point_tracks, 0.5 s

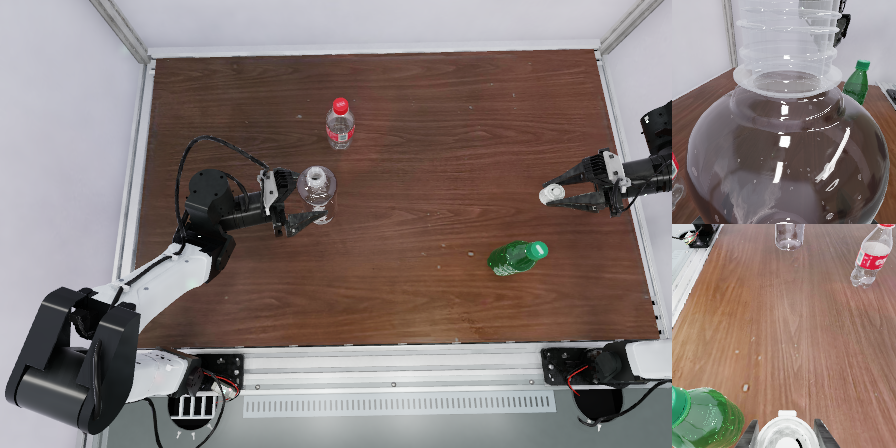R 376 -52 632, -84 17 52, -3 -96 26, 32. L -34 -50 657, 96 -21 18, 25 93 -28, 64. Camera 786, -1 -25 -97
0: (640.1, 177.8, 0.570)
1: (555.0, 208.1, 0.625)
2: (549.5, 179.9, 0.639)
10: (250.4, 209.9, 0.636)
11: (322.7, 218.0, 0.645)
12: (311.7, 176.0, 0.669)

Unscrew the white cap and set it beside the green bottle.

0: (603.7, 195.5, 0.654)
1: (530.1, 212.8, 0.710)
2: (528.3, 203.1, 0.715)
10: (239.7, 213.9, 0.655)
11: (305.5, 198.3, 0.674)
12: (295.7, 178.8, 0.685)
